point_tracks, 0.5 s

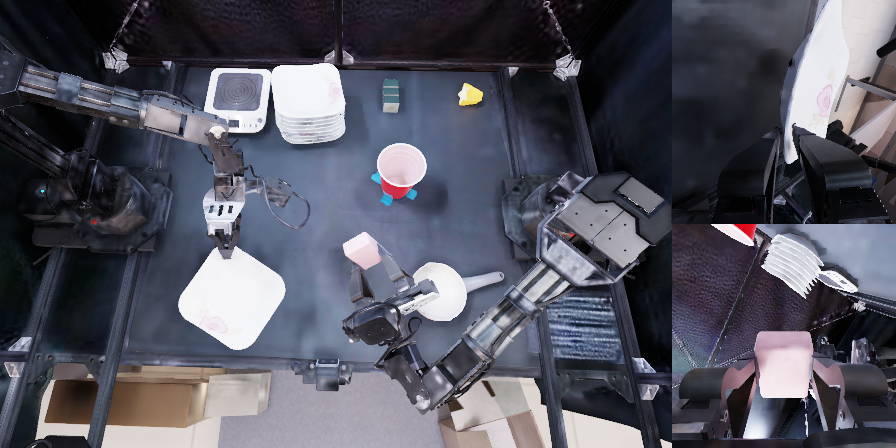R 52 51 617, -34 -85 41, -81 48 32, 35. L -196 51 688, -5 87 48, 15 48 -86, 8. Camera 805, -1 -35 -94
0: (398.2, 327.0, 0.568)
1: (382.8, 248.0, 0.608)
2: (354.0, 263.4, 0.626)
10: (220.8, 191.1, 0.630)
11: (226.4, 256.4, 0.676)
12: (227.8, 247.8, 0.700)

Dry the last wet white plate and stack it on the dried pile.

0: (389.6, 323.9, 0.568)
1: (365.0, 250.7, 0.616)
2: (354.9, 256.5, 0.623)
10: (217.5, 163.2, 0.545)
11: (244.4, 210.0, 0.647)
12: (242.6, 200.4, 0.656)
